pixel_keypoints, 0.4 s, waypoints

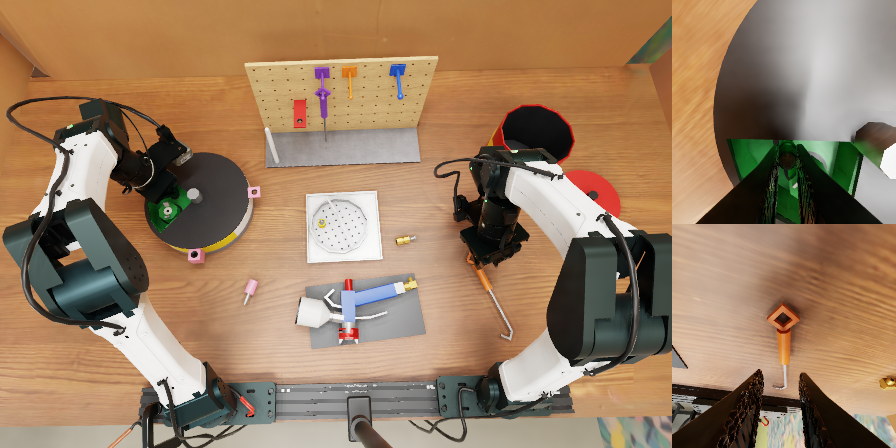R 295 73 752, 15 63 76, 93 -36 12, 31. L -354 -74 822, 12 21 97, 80 56 -22, 15. Camera 801, -1 -34 -94

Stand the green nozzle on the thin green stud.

R660499499637564500662547501 L298421501337453503330446499
